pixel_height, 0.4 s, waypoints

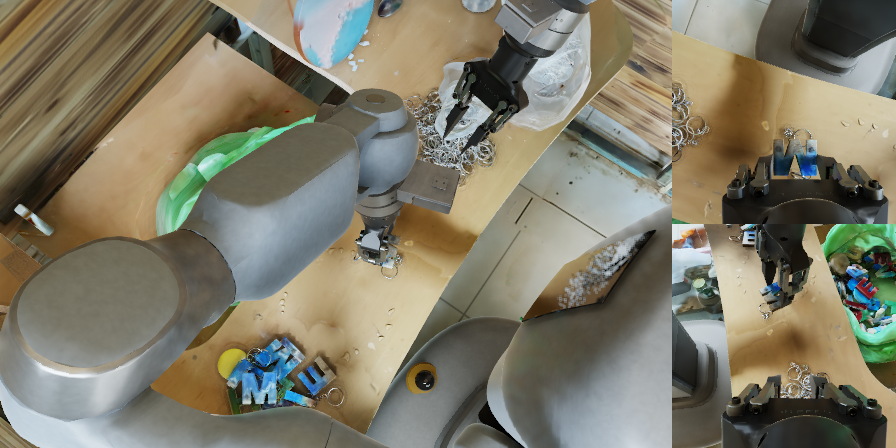R 166 823 410, -35 88 -32, -68 0 74, 31. L 66 894 279, 10 99 -6, -30 -3 -95, 47. Camera 949, 0 94 33, 100 0 0

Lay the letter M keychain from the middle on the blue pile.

R457140128499500501499 L346277093502467501454
